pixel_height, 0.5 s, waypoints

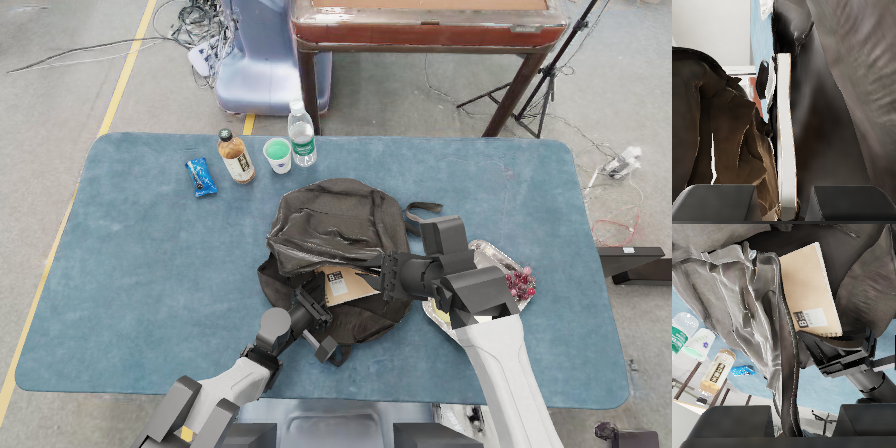R 40 630 180, -49 82 30, -15 26 -95, 11. L -47 819 218, 68 28 68, -20 96 -19, 6. Camera 885, -1 92 39, 100 1 0

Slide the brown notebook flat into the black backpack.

R362270255500500500489 L322275056487498508530
